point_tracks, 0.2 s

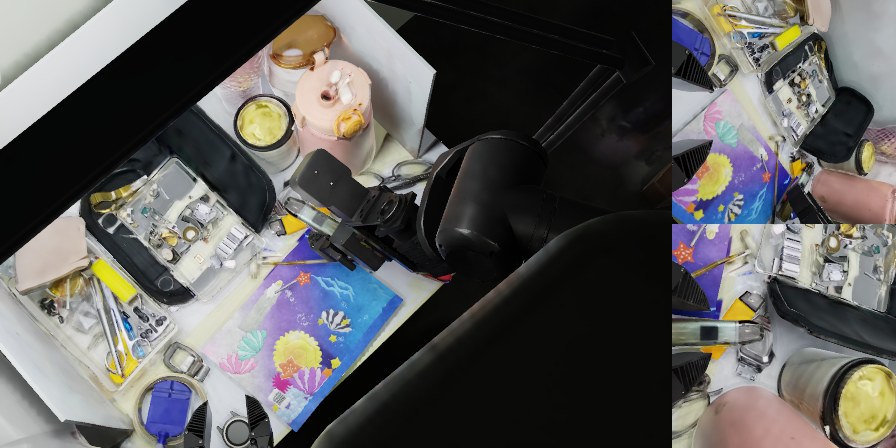R -10 1 1000, -41 -3 91, 51 -83 21, 35. L -121 211 888, -12 -61 78, 99 -15 4, 41. Camera 1007, 0 -24 -97
0: (371.5, 227.9, 0.891)
1: (317.2, 243.0, 0.994)
2: (339.6, 207.0, 1.006)
10: (230.1, 506.3, 0.793)
11: (255.8, 407.2, 0.889)
12: (201.6, 415.7, 0.887)

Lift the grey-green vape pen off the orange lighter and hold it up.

0: (371.3, 228.4, 0.897)
1: (317.4, 243.1, 1.001)
2: (339.5, 207.4, 1.012)
10: (230.0, 506.1, 0.793)
11: (256.0, 407.0, 0.889)
12: (201.2, 415.6, 0.887)
